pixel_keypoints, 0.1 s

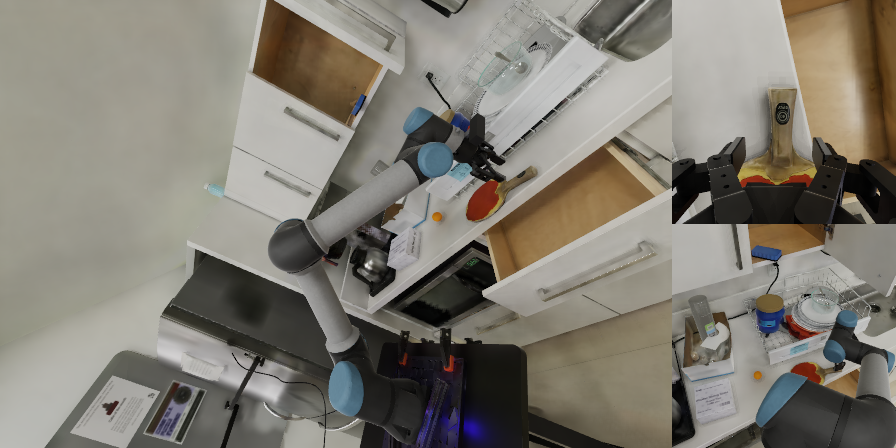R 468 -156 770, 89 42 16, -29 81 -51, 60. Camera 551, -89 -43 -16

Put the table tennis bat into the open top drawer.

R634396502668410502669440503
